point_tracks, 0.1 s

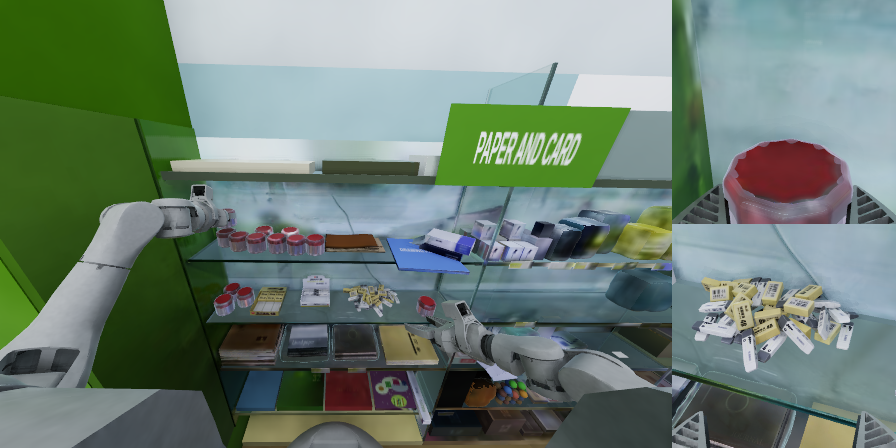R 293 351 665, -29 26 92, 94 -11 33, 87. L -443 -29 745, -24 -4 97, 97 -7 24, 70. Base. Camera 675, 2 -93 -36
0: (447.3, 332.3, 0.555)
1: (406.6, 327.5, 0.648)
2: (430.5, 318.9, 0.683)
10: (212.1, 216.7, 0.628)
11: (236.7, 215.9, 0.755)
12: (211.4, 217.3, 0.734)
base: (0.000, 0.000, 0.000)

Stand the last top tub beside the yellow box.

0: (447.3, 332.3, 0.555)
1: (406.4, 327.5, 0.648)
2: (430.6, 318.8, 0.683)
10: (212.3, 217.0, 0.629)
11: (236.3, 216.2, 0.756)
12: (212.2, 217.6, 0.735)
